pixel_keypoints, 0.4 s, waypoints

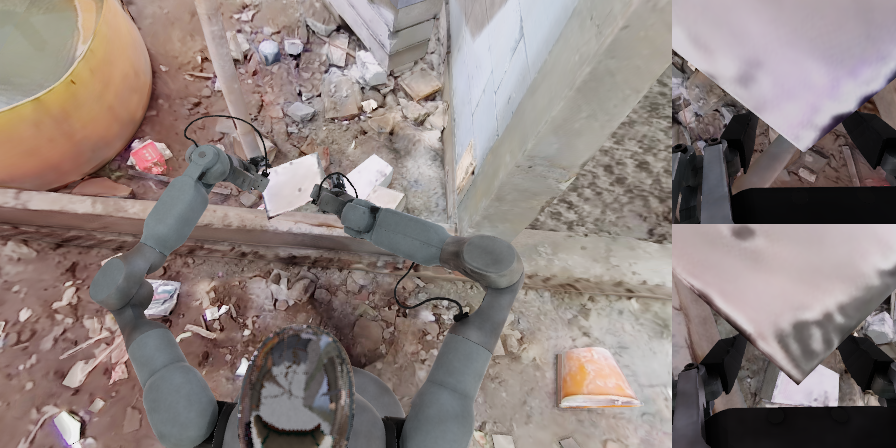R -42 -114 1285, -35 -34 87, 40 -89 -19, 72. L -223 -151 1298, 32 -1 95, -51 84 18, 67. Camera 1574, 1 -41 -91

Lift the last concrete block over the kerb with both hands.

R497441512477440508487404505 L425407514440424512450393508
